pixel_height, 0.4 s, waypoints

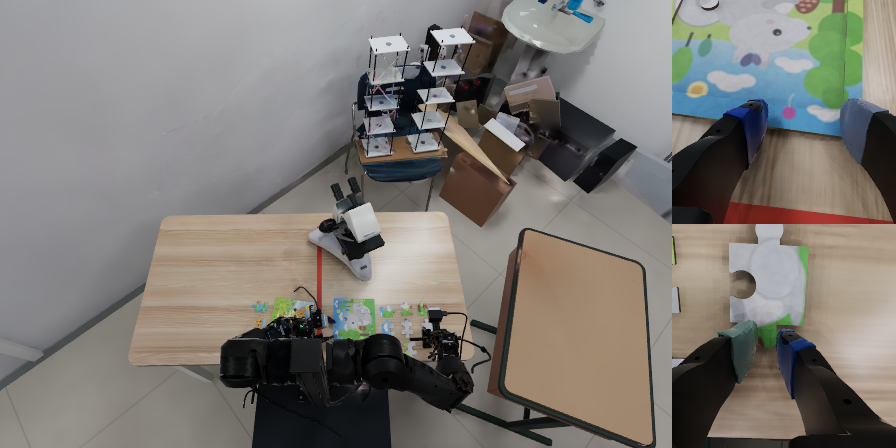R 333 1310 321, 0 94 34, 100 -1 3, 12. L 3 1313 346, 88 47 11, 12 0 -99, 40. Camera 1329, 0 86 51, 100 -1 0

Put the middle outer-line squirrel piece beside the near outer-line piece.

R428336015500500501515 L329333000499502512499
